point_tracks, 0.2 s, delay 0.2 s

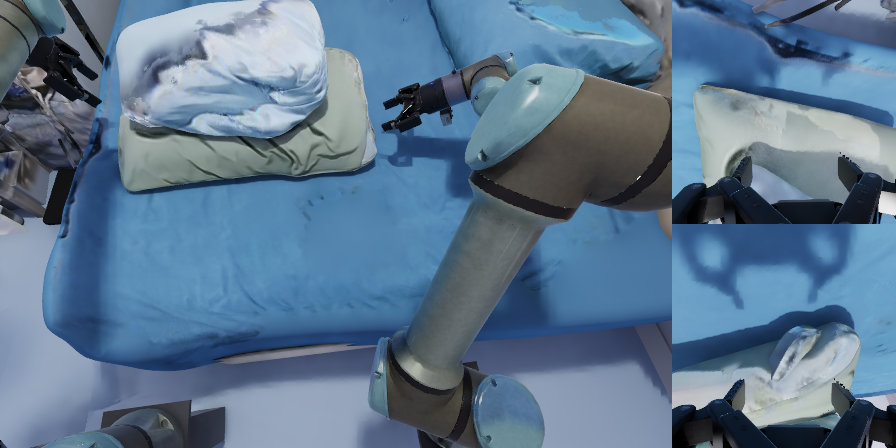R 131 -295 884, -83 19 53, -14 84 -52, 86. L -567 -316 760, 31 30 90, -36 -84 40, 87. Camera 759, 7 -44 -89
0: (426.2, 99.9, 0.821)
1: (384.9, 104.4, 0.912)
2: (382.4, 130.1, 0.856)
10: (39.0, 50.7, 0.651)
11: (95.6, 76.0, 0.781)
12: (98.4, 106.2, 0.738)

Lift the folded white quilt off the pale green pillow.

0: (425.5, 95.3, 0.843)
1: (383.1, 99.5, 0.926)
2: (383.2, 125.4, 0.873)
10: (42.3, 39.8, 0.662)
11: (100.1, 67.3, 0.791)
12: (97.9, 97.6, 0.746)
